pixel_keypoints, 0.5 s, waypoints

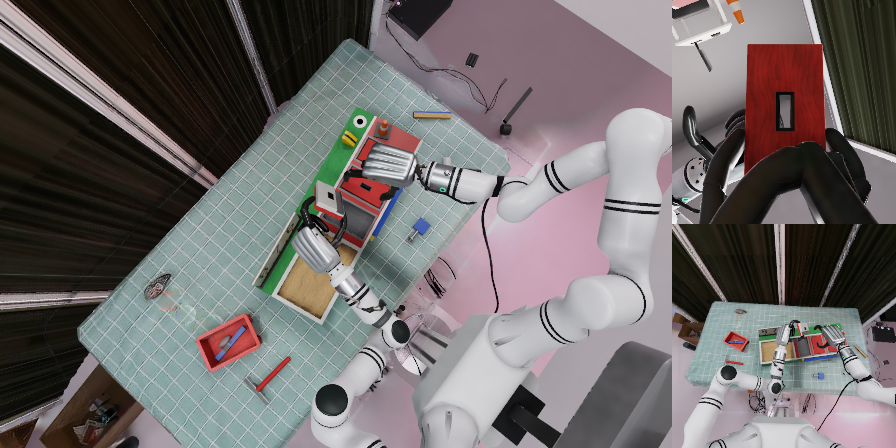R 69 -81 896, -44 54 71, -88 -43 -22, 83, tips -29 76 137, -43 145 153, -31 77 82, -45 76 74, -65 69 67. L -18 -37 877, 37 -93 7, -89 -38 -27, 63, tips 24 85 130, 45 137 147, 39 79 96, 49 70 65, 58 73 48. Camera 1123, -1 -15 -99

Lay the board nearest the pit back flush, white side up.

R536391463532458475488428470t500501500i500500500l500500500 L466555512476475501492484485t500500500i500500500r500500500
